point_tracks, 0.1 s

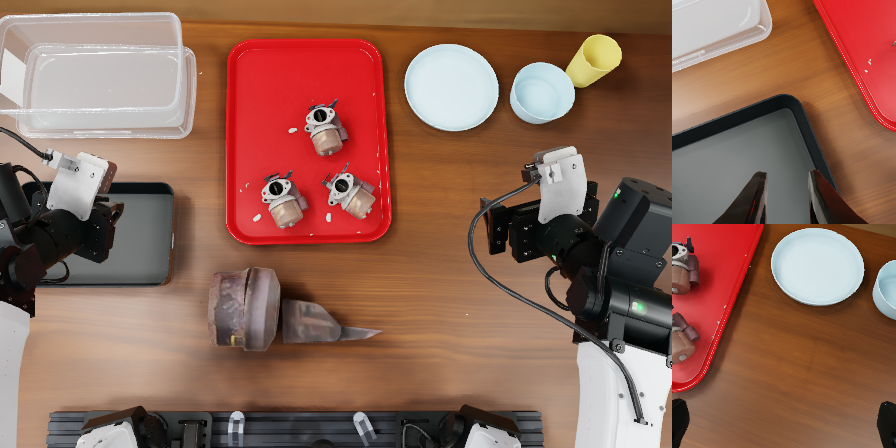R 246 -36 658, -21 -51 83, 96 -26 8, 92. L -322 -24 693, 17 -35 92, 93 36 -4, 22. Camera 877, 5 -22 -97
0: (572.5, 246.1, 0.557)
1: (479.2, 208.2, 0.653)
2: (556.4, 186.9, 0.662)
10: (49.7, 238.7, 0.583)
11: (123.2, 212.3, 0.693)
12: (96.4, 201.8, 0.694)

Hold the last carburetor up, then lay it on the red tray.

0: (567.0, 250.3, 0.565)
1: (478.1, 208.4, 0.661)
2: (555.9, 194.9, 0.671)
10: (40.4, 235.0, 0.571)
11: (120.6, 206.4, 0.677)
12: (94.0, 193.7, 0.679)
